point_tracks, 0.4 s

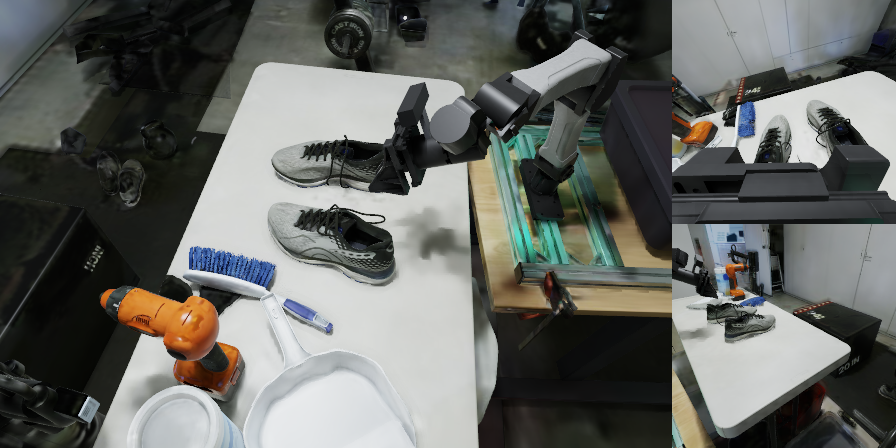R 78 -78 791, -85 9 51, 34 -66 67, 44. Camera 768, 1 -58 -81
0: (443.2, 171.3, 0.729)
1: (373.8, 191.6, 0.769)
2: (383.3, 170.9, 0.812)

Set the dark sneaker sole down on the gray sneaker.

0: (445.7, 196.2, 0.719)
1: (377.3, 208.9, 0.777)
2: (392.3, 187.9, 0.815)
